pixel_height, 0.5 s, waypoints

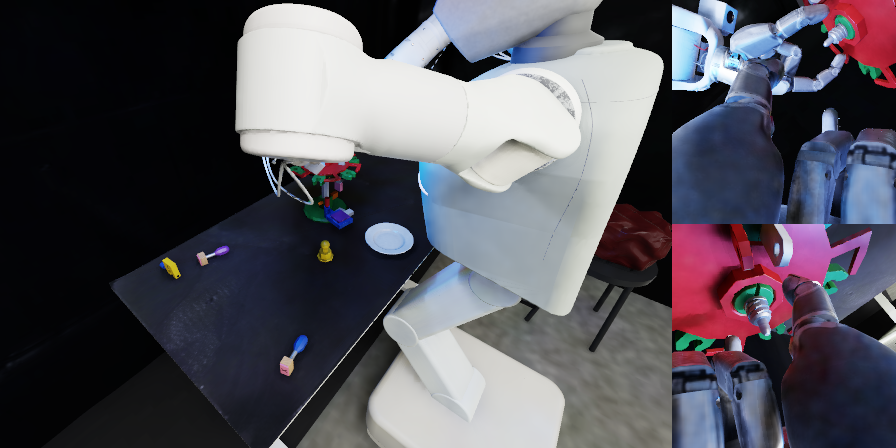R -27 410 885, -16 97 -20, 78 0 -63, 60, tips -54 -60 203, -52 -132 204, -26 -75 100, -5 -78 93, 13 -85 83. L -61 328 770, 44 59 68, -89 19 41, 53, tips -49 66 199, -48 128 200, -25 77 99, -4 79 94, 15 84 84. Camera 622, 0 62 79, 100 0 0

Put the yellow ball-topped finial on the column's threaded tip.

R327147225500500500503i500500500m500500500l500500500 L313141294500500500503t500500500i500500500
